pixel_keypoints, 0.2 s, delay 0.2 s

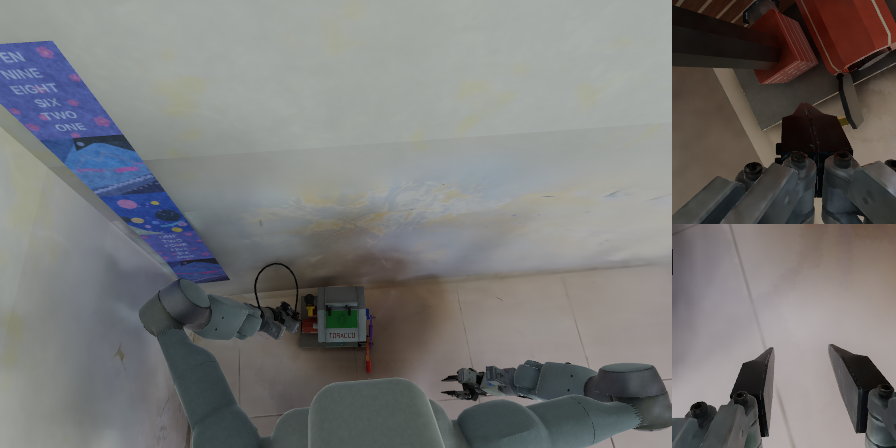R 348 521 1384, -65 32 69, 17 -82 54, 35. L -133 311 1505, 44 10 89, -39 92 9, 0. Camera 1572, -1 -41 -91

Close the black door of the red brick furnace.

R653752494622775493620743496 L442629509460632507462624508
